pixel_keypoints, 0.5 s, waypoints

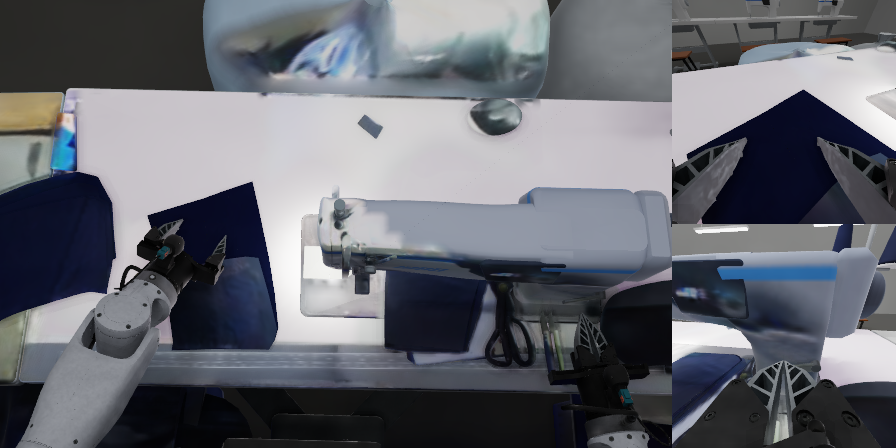R 381 149 1004, -6 -86 51, 100 -6 2, 0. L -237 18 1149, 29 -57 77, 93 34 -10, 82. Camera 1112, 0 -30 -95

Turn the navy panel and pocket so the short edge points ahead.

R766759500739644500751643500 L343598500390532505330526499
